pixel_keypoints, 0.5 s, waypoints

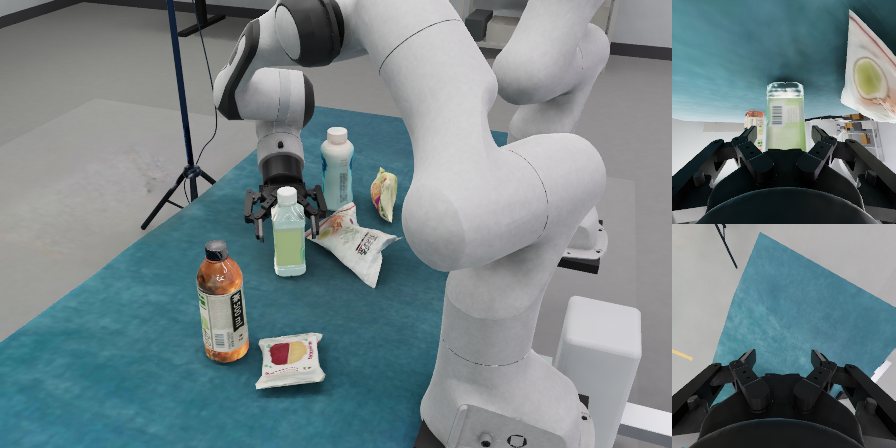R 41 -400 1491, 0 86 52, 100 -3 6, 85. L -85 20 1160, 12 83 -55, 99 -7 11, 85. Camera 689, 0 -86 -52

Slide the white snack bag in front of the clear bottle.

R519156500494237500542236500 L449375522483447522424452524
